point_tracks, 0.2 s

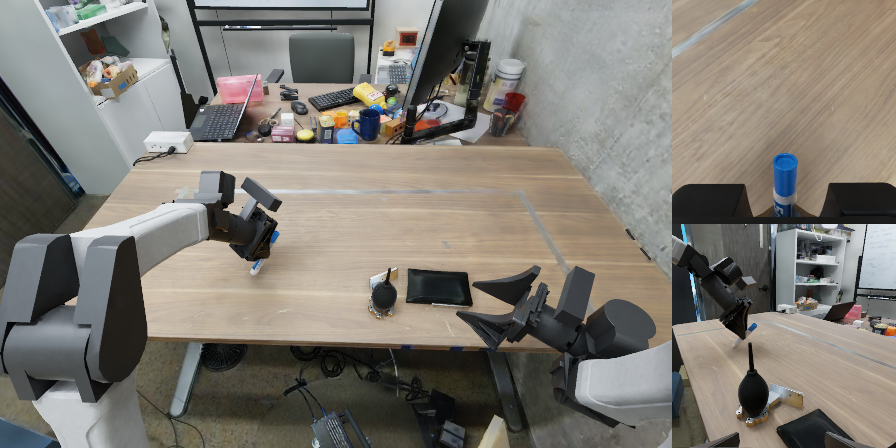R 250 142 583, -79 -44 42, 61 -57 54, 74. L -170 68 732, 44 17 88, 71 53 -46, 15. Camera 633, 0 -69 -72
0: (540.6, 339.6, 0.533)
1: (461.3, 319.7, 0.558)
2: (480.6, 283.6, 0.609)
10: (223.7, 247.7, 0.626)
11: (267.4, 257.5, 0.724)
12: (258.4, 249.0, 0.740)

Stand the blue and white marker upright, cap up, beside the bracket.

0: (540.6, 339.5, 0.533)
1: (461.4, 319.6, 0.558)
2: (480.6, 283.5, 0.609)
10: (232.4, 241.6, 0.612)
11: (282.3, 238.3, 0.701)
12: (277.2, 233.1, 0.710)
